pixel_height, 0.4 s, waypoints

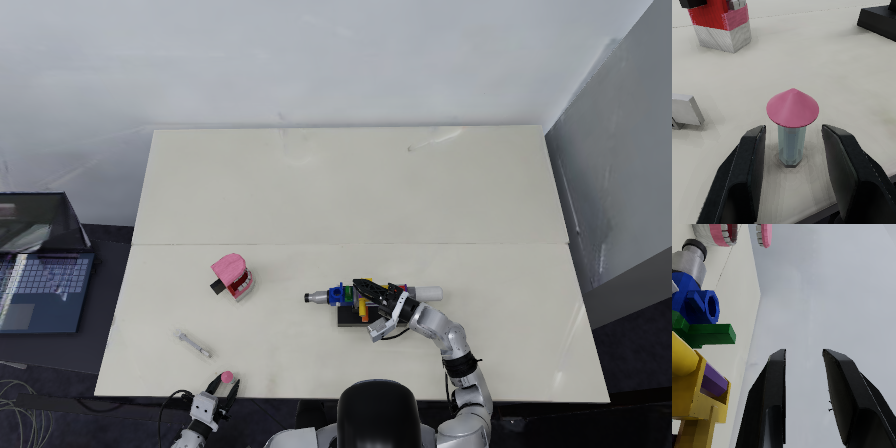R 36 940 332, -87 7 49, -9 -100 0, 22. L -258 1110 161, 39 25 88, 91 -1 -40, 34. Camera 1138, -1 89 45, 100 1 0

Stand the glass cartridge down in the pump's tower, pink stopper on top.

R358285198500500500499 L229380029500499500466
